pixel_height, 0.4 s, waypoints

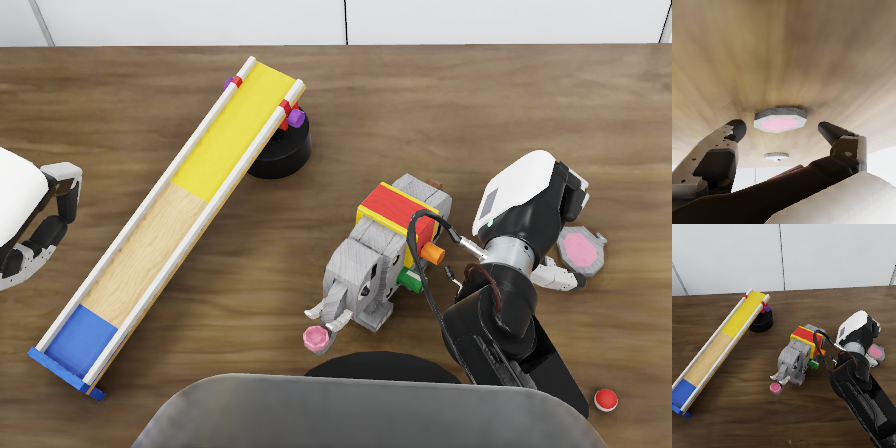R 195 837 484, 65 76 10, -9 -5 99, 73, tips -5 92 187, -5 184 182, -14 122 115, -33 124 111, -52 127 109. L -258 605 379, 24 88 41, 45 -48 75, 0, tips 8 140 168, 7 154 171, 17 123 114, 36 124 110, 55 127 108. Camera 864, -5 85 52, 100 6 0

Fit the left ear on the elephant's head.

R569248013499501501508t500501500i500500500 L064225258500500500500t500499500i500499500m500500500r500500500
